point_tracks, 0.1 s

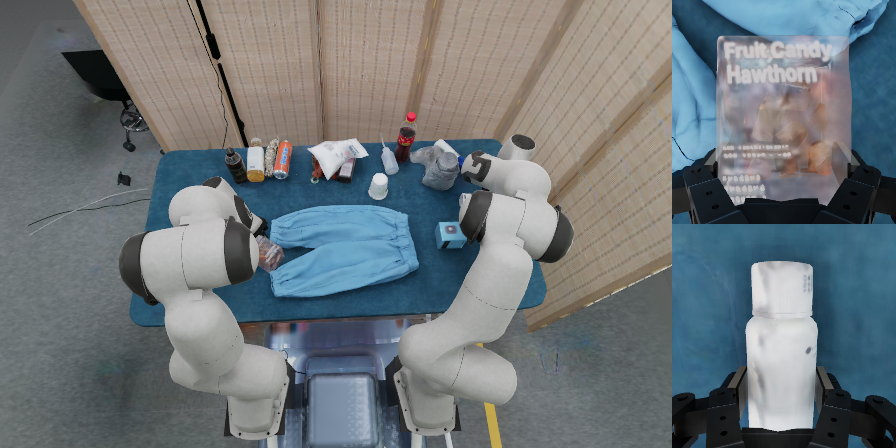R 548 -89 1374, 1 46 89, -5 89 -46, 46. L -267 80 1266, 23 57 79, -54 75 -39, 71. Camera 1216, -1 -46 -89
0: (496.6, 181.6, 1.268)
1: (483.2, 192.2, 1.390)
2: (485.6, 207.5, 1.359)
10: (242.6, 227.7, 1.171)
11: (249.2, 258.1, 1.248)
12: (265.8, 237.4, 1.283)

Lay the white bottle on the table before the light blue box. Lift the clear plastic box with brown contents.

0: (495.8, 181.3, 1.277)
1: (483.2, 196.5, 1.389)
2: (484.2, 202.5, 1.377)
10: (242.6, 227.1, 1.170)
11: (253.0, 252.9, 1.255)
12: (262.3, 241.2, 1.274)
